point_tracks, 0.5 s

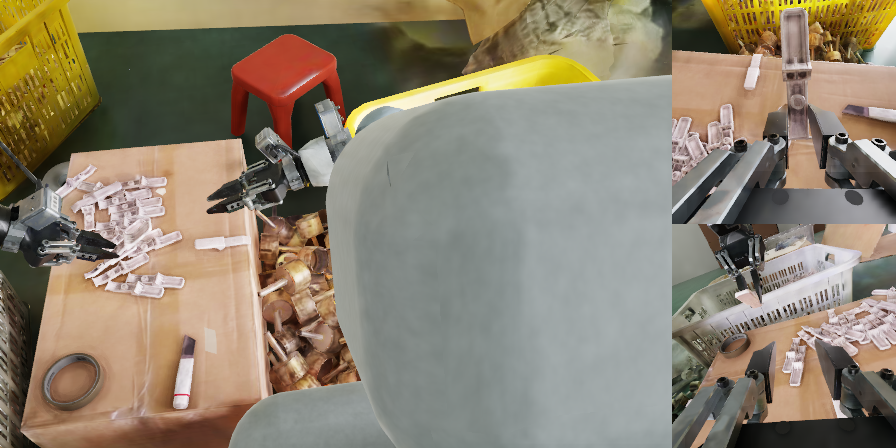R -196 -33 912, -93 35 7, -16 -58 80, 35. L -339 40 861, 74 23 63, 27 76 -59, 16. Camera 845, 0 -63 -78
0: (283.3, 176.6, 0.904)
1: (213.6, 213.2, 0.890)
2: (213.8, 194.2, 0.933)
10: (25.5, 232.9, 0.785)
11: (111.9, 260.2, 0.850)
12: (111.0, 241.5, 0.872)

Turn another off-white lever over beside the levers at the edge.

0: (286.1, 177.2, 0.865)
1: (206.7, 197.8, 0.822)
2: (206.0, 182.2, 0.871)
10: (20.2, 223.0, 0.753)
11: (117.5, 225.8, 0.804)
12: (115.7, 216.8, 0.818)
